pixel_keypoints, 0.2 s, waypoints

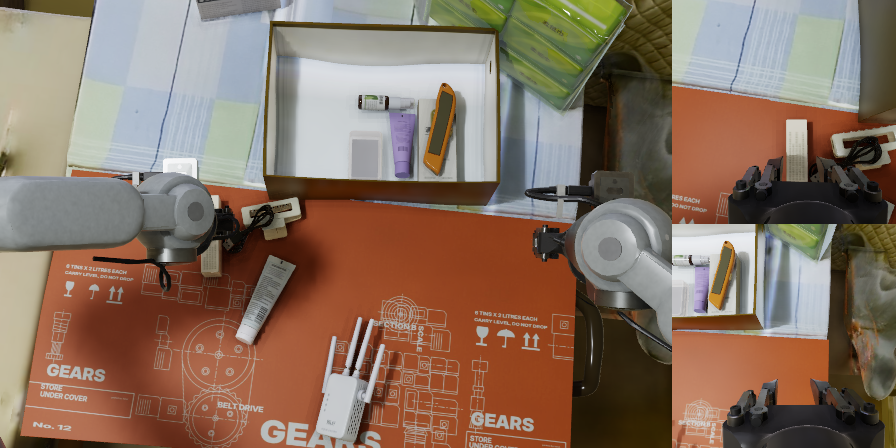R 286 24 1162, 0 0 100, 100 3 0, 39. L -186 -1 1316, 0 1 100, 100 -4 0, 40. Camera 1329, 0 -26 -97

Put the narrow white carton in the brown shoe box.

R743530500694527500743528500 L364499527394500525357502525
